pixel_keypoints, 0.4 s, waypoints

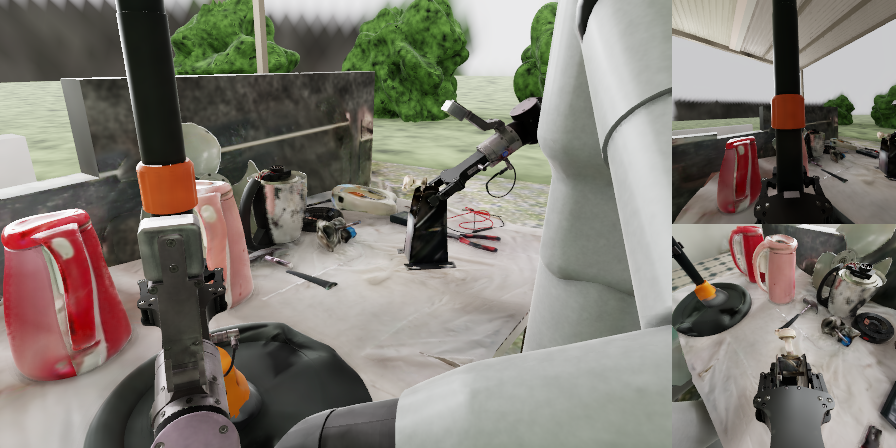R 210 -65 934, -80 58 15, -8 -34 94, 53. L -182 60 504, -33 -49 81, 94 -13 31, 44. Camera 473, -1 -94 -35

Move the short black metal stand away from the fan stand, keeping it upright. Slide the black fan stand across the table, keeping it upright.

R653403533611454556606448516 L370677518366570499349574525
